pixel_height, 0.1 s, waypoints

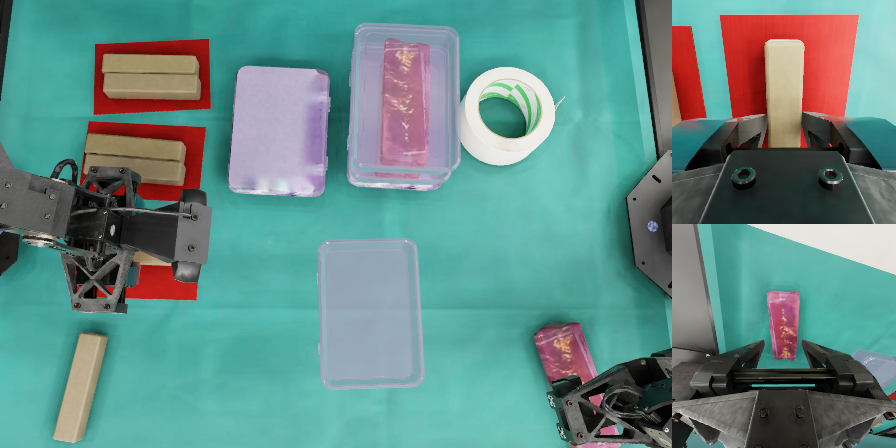R 299 623 -50, 0 100 0, -97 0 -25, 64. L -225 659 105, 0 100 0, -3 0 -100, 28. Camera 680, 3 98 21, 100 -3 0

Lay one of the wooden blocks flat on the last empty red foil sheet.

R595390057500500500501 L131251022500500500509
